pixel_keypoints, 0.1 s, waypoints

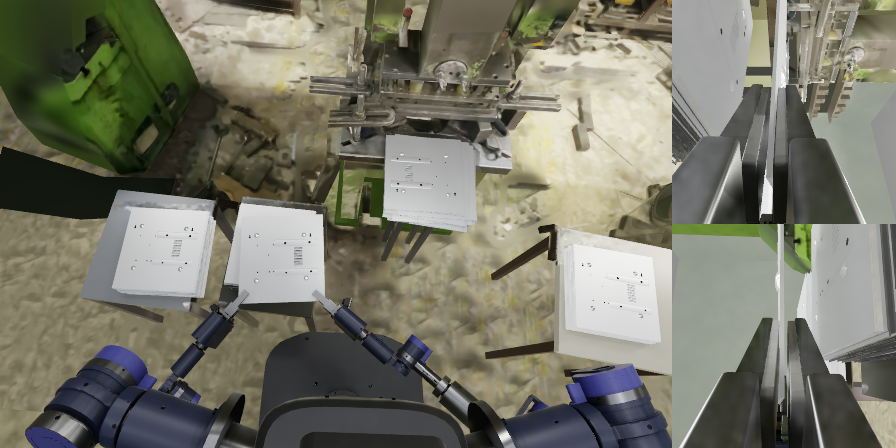R -55 211 1189, -76 -61 24, 1 36 93, 3. L -271 212 1184, 61 -73 31, 4 -36 -93, 3. Camera 1347, 2 -36 -93

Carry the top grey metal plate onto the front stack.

R520639495489598498490600492 L388646496416597500417598493
